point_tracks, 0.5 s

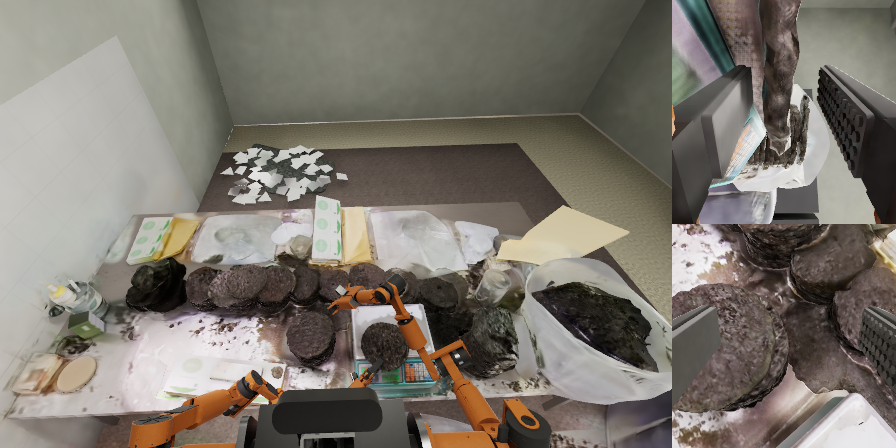R -13 302 1198, -48 24 84, 62 -58 52, 71. L 172 556 1182, 73 -51 46, -3 -69 -73, 36. Camera 1447, -3 -69 -73
0: (348.1, 298.0, 1.098)
1: (325.5, 307.3, 1.175)
2: (339.6, 291.1, 1.222)
10: (358.4, 387.1, 1.127)
11: (380.0, 361.6, 1.162)
12: (378.9, 366.5, 1.203)

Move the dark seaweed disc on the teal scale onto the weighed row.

0: (348.1, 298.0, 1.098)
1: (325.4, 307.5, 1.174)
2: (339.7, 291.0, 1.223)
10: (358.5, 387.1, 1.127)
11: (379.9, 362.0, 1.164)
12: (379.0, 366.2, 1.200)
